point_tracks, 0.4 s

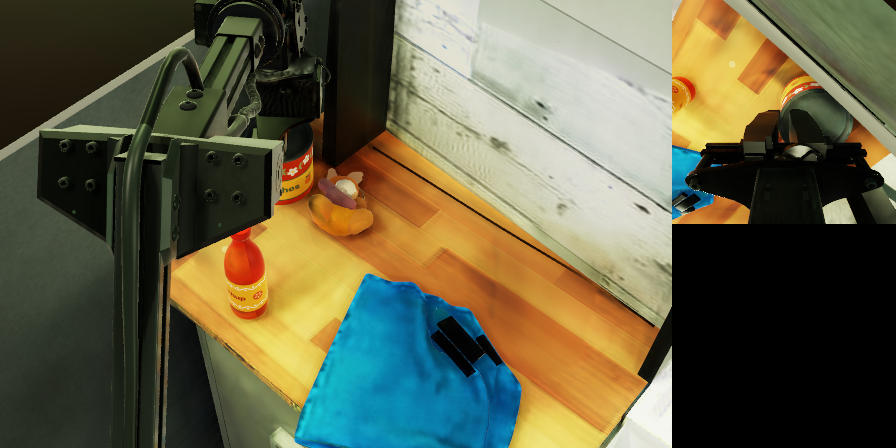R -52 -60 769, 0 64 77, 5 -77 64, 9. Camera 621, 0 -63 -77
0: (266.6, 39.4, 0.677)
1: (272.7, 165.1, 0.760)
2: (275.9, 140.7, 0.778)

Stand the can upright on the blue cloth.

0: (274.2, 18.9, 0.655)
1: (280.1, 146.4, 0.741)
2: (282.8, 128.2, 0.754)
